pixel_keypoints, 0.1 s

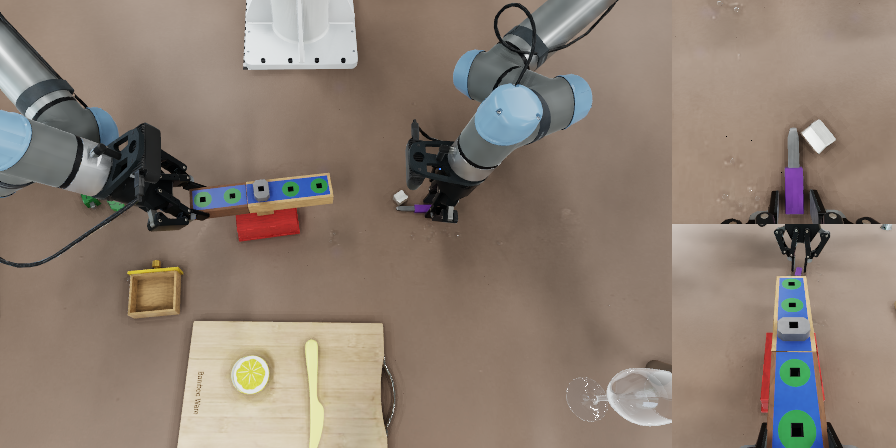R -233 -37 774, 61 22 76, 15 91 -38, 49. L 186 -34 881, -16 38 91, 3 -92 39, 30. Camera 803, 4 -39 -92

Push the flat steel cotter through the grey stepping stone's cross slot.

R301438500365457490366479510 L619429495594466489595480502
